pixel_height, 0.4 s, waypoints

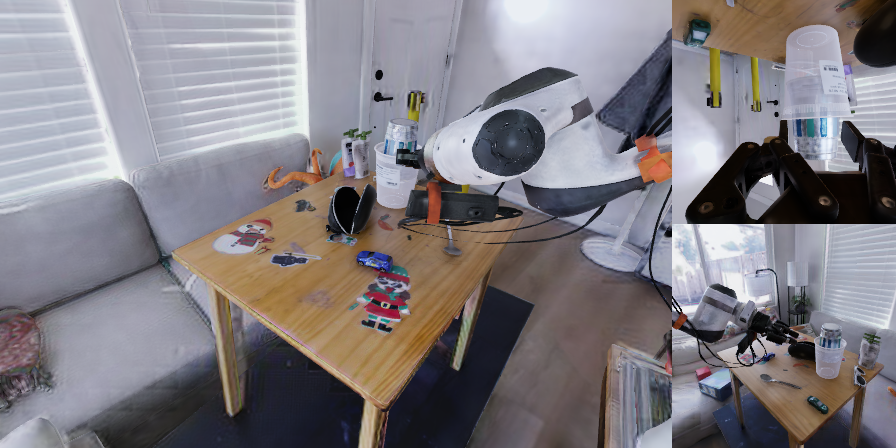R 177 255 673, -2 41 91, -100 -5 0, 55. Camera 410, 1 51 86, 100 -1 0

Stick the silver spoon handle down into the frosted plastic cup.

R456215063444521500484
